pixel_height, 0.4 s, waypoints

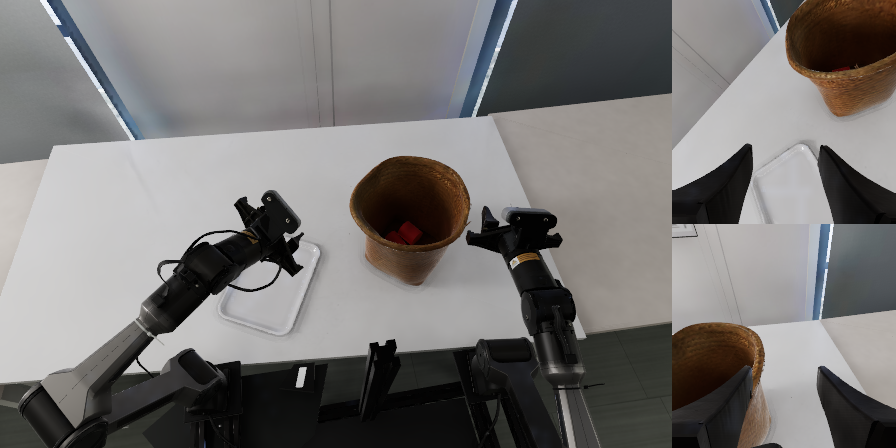R 305 668 430, 0 30 95, 100 5 -2, 56. L -106 664 408, 40 61 69, 62 37 -69, 55. Camera 972, -2 85 53, 100 2 0

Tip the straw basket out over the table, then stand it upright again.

R489208297481505522499 L369226306493548535499
